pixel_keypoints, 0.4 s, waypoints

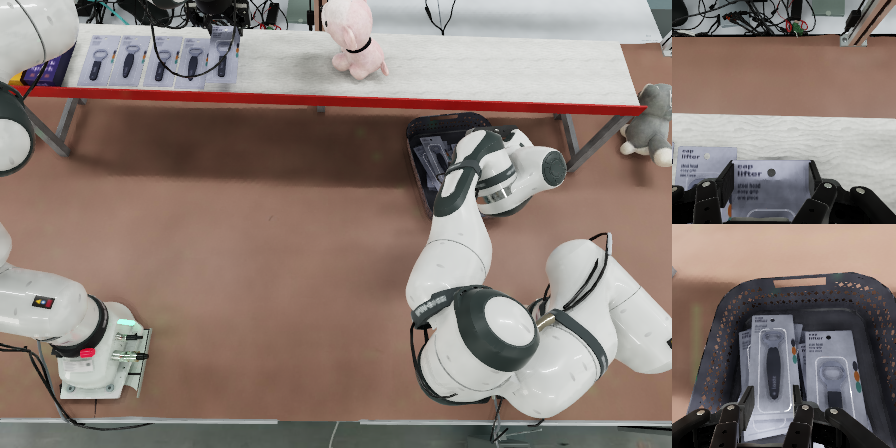R 336 -162 1142, -25 -17 95, 96 -13 23, 40. L -264 -463 1005, -2 14 99, 100 1 2, 68. Camera 1075, 2 -40 -92

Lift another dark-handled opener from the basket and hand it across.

R641413522607415519622411519 L378163505402214504381213505
